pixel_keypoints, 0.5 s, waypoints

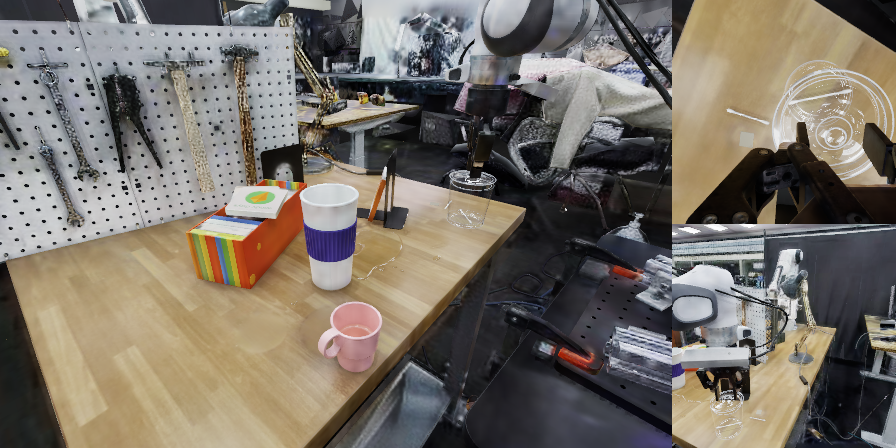R 295 -116 692, 2 89 46, -23 45 -86, 46. Camera 346, -2 -89 -46

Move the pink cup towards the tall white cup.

R650322484635402509642425456
